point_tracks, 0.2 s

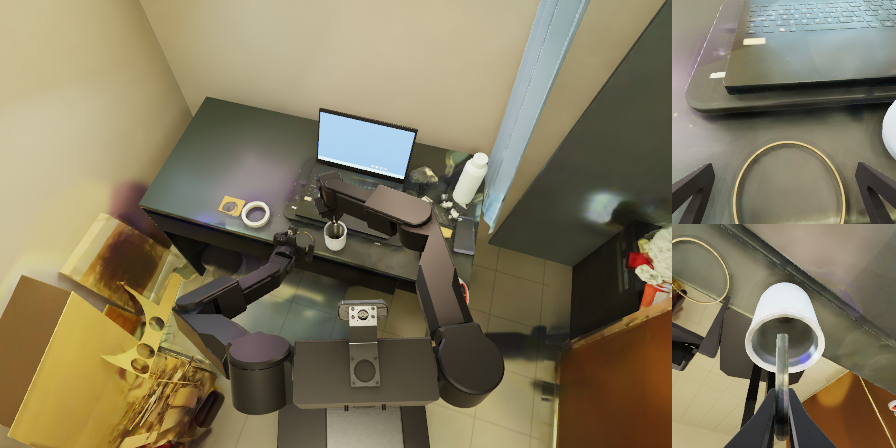R -6 -10 1298, 8 66 75, 96 -26 13, 9. L -128 50 1418, 31 -49 81, 94 30 -17, 99. Camera 1298, -1 -48 -88
0: (331.0, 194.7, 1.208)
1: (329.9, 222.0, 1.296)
2: (338.3, 219.8, 1.299)
10: (286.3, 256.9, 1.320)
11: (315.6, 243.3, 1.408)
12: (284.9, 233.0, 1.428)

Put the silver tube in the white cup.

0: (332.0, 201.1, 1.238)
1: (332.1, 227.8, 1.324)
2: (338.7, 226.1, 1.327)
10: (286.4, 256.8, 1.320)
11: (315.8, 243.3, 1.408)
12: (284.8, 232.9, 1.428)
